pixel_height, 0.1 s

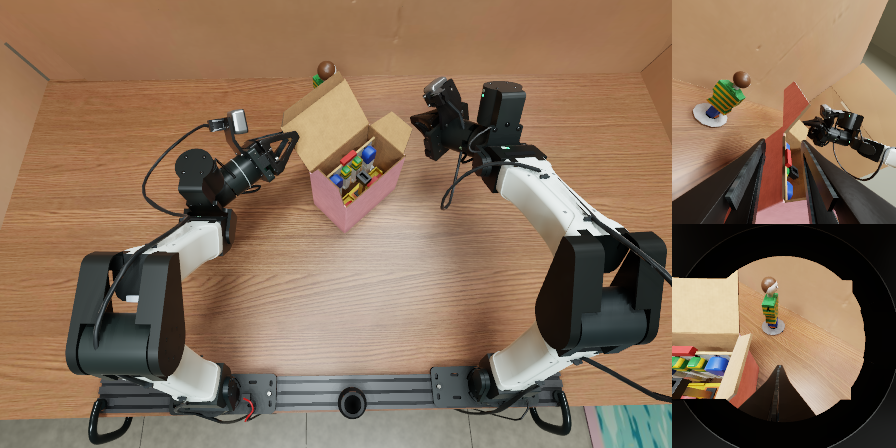R 158 616 449, -60 47 64, 73 0 69, 0. L -89 579 386, 73 0 68, 46 -74 -49, 39. Camera 784, 0 94 35, 100 0 0

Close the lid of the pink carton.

R415121168500500500500 L288137205500500500501
